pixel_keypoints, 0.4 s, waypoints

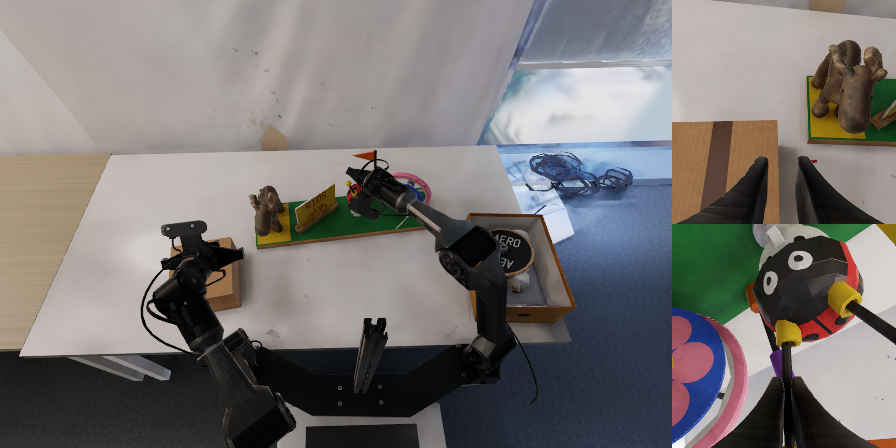R 105 -117 1016, 5 -12 99, -90 -44 -1, 5. L -281 51 786, -11 -28 95, 99 -12 7, 17. Camera 966, -1 -55 -84

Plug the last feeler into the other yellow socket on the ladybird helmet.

R537443509537446508532442509 L362565500387532500367535500
